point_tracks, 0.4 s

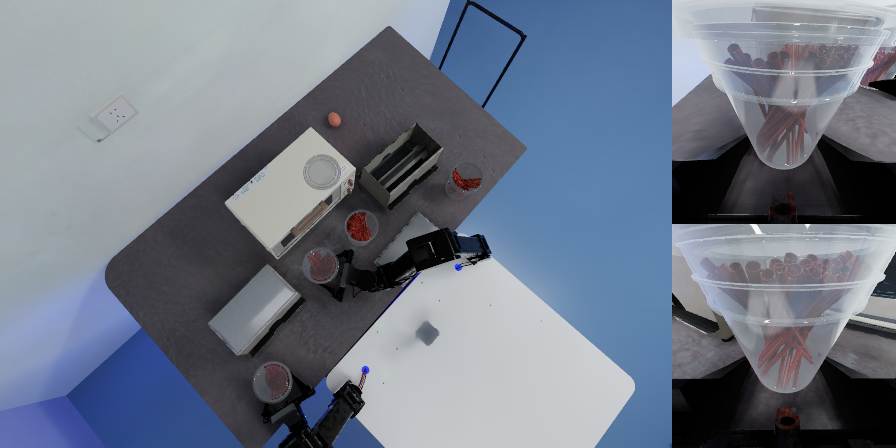R -38 157 1303, -92 -14 36, 25 -93 25, 86. L -174 488 1209, -47 -72 51, 87 -49 12, 86. Camera 1314, 0 -26 -96
0: (358.6, 278.4, 1.259)
1: (320.4, 287.0, 1.289)
2: (328.6, 256.0, 1.317)
10: (296.1, 420.6, 1.148)
11: (294.8, 373.4, 1.216)
12: (264.3, 392.0, 1.203)

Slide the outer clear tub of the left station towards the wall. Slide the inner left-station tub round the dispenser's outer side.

0: (362.4, 286.9, 1.255)
1: (325.1, 296.9, 1.285)
2: (330.0, 268.3, 1.309)
10: (276.9, 422.9, 1.147)
11: (275.9, 376.4, 1.216)
12: (247.2, 393.3, 1.203)
